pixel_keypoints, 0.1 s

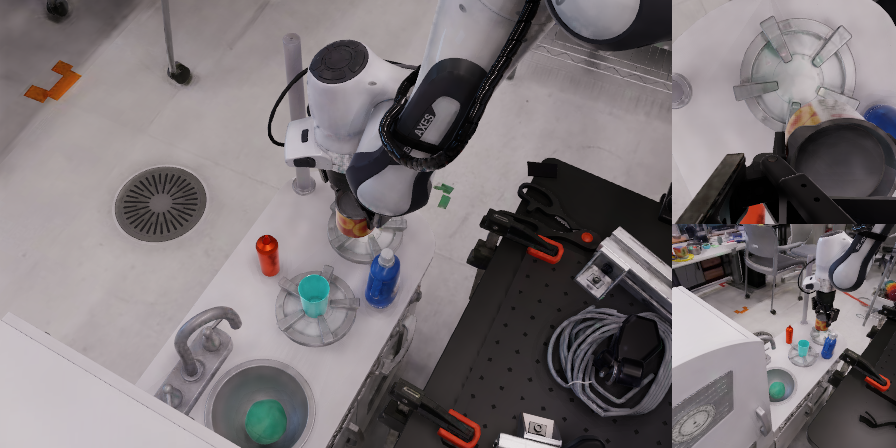R 34 -22 1122, 9 48 87, 68 61 -41, 65. Camera 1059, 0 -53 -85

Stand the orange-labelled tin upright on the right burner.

R522418528515465518535491534
